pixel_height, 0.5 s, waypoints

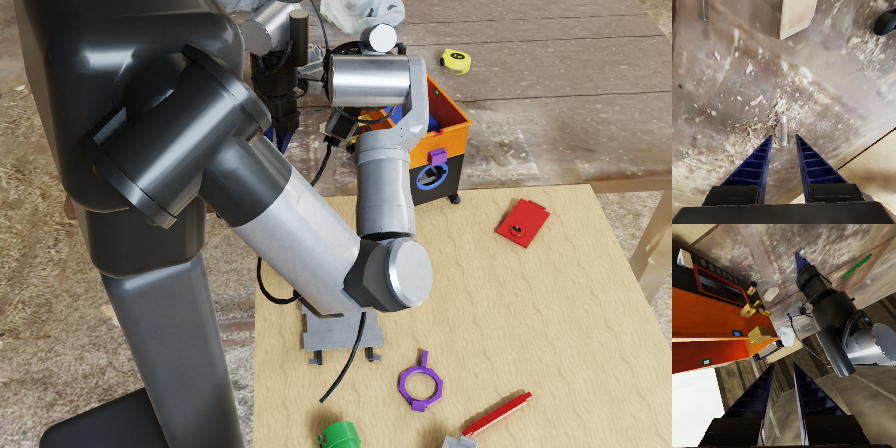R 29 632 959, -11 57 82, -91 -39 15, 28. L -124 880 1053, 0 100 -1, 63 0 -78, 36. Camera 895, 0 73 69, 100 0 0

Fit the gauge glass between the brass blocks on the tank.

R353071264500500500501 L277149014500500500501
